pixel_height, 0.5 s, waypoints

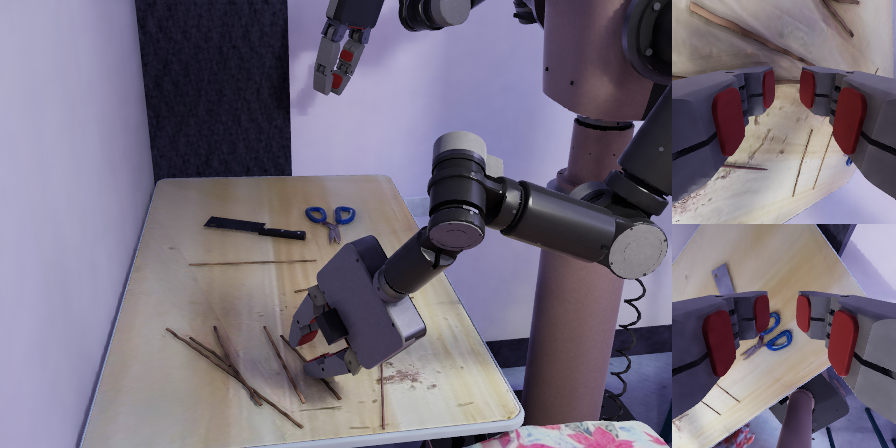R -19 399 1602, -32 95 -2, 56 21 80, 34. L -41 634 934, -40 74 54, -44 -67 59, 35. Camera 659, 0 41 91, 100 0 0

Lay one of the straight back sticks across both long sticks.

R328090259500501500502 L316365025500500500499
